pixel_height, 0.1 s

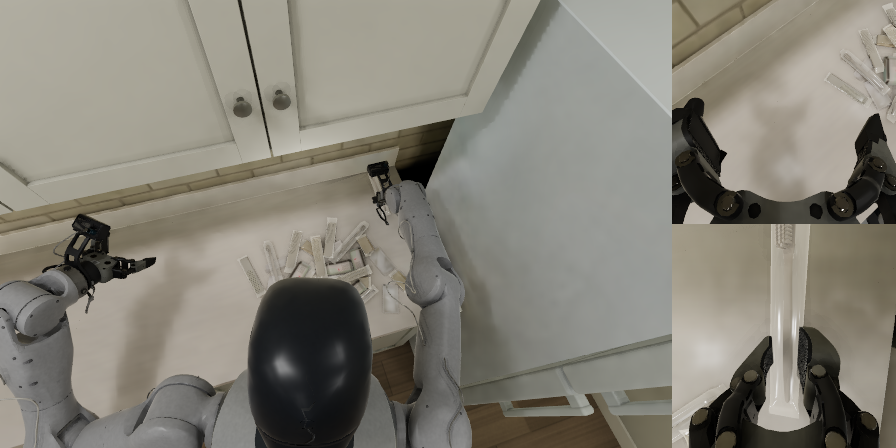R 185 1080 685, -18 83 53, 95 0 31, 22. L -478 811 354, 32 58 75, 92 -2 -39, 121. Camera 1120, 2 88 47, 100 -2 0

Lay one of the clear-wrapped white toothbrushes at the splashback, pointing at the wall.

R380199030500500500478
